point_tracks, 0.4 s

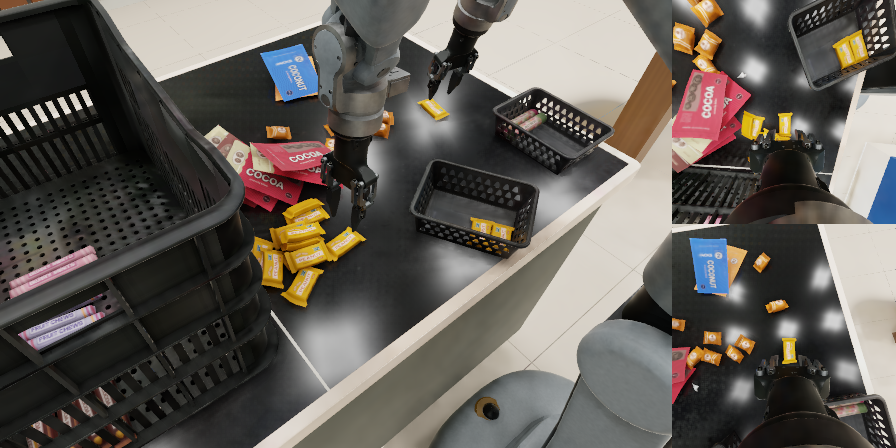R 228 -288 987, -12 46 88, 89 -34 30, 47. L 14 -9 742, -5 72 69, 69 53 -50, 46. Camera 626, 0 -65 -76
0: (459.3, 48.7, 0.882)
1: (427.1, 96.7, 0.977)
2: (452.2, 88.8, 0.997)
10: (350.1, 159.4, 0.659)
11: (359.0, 229.5, 0.726)
12: (331.0, 208.5, 0.759)

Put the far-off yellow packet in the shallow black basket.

0: (457.3, 55.4, 0.896)
1: (426.4, 102.4, 0.992)
2: (450.8, 94.3, 1.011)
10: (350.1, 159.4, 0.659)
11: (358.9, 229.4, 0.726)
12: (331.1, 208.6, 0.759)
